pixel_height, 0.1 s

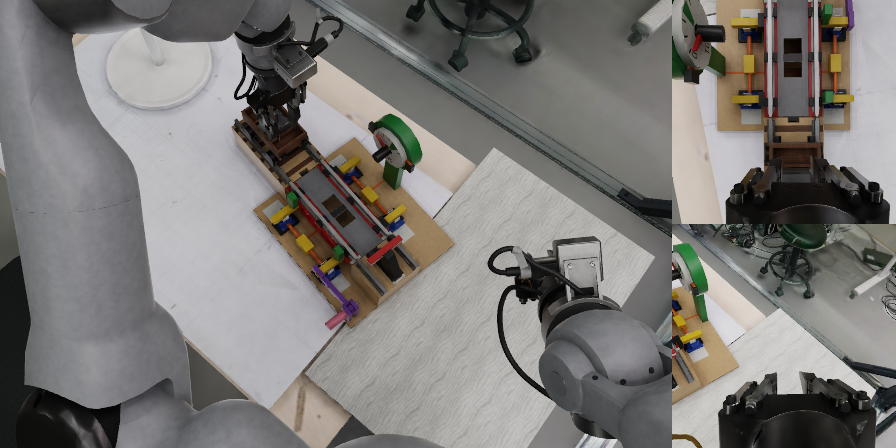R 273 770 265, 13 78 61, 98 -21 6, 24. L -83 865 515, 5 100 -6, -77 0 -64, 31. Camera 1016, 0 93 37, 100 0 0

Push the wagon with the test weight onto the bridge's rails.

R539255246500500500501 L286134138500500500499
